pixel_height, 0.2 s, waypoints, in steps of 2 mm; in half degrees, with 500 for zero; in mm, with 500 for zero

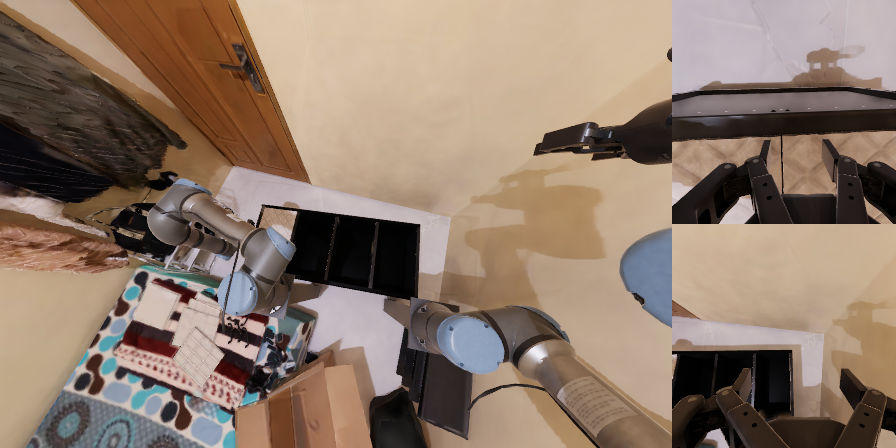R 391 322 238, 8 87 48, 98 1 -18, 88. L -713 1240 391, 1 100 8, 18 -8 98, 53. Camera 1598, -9 94 33, 100 10 0

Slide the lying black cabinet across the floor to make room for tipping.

L252231183502500500499
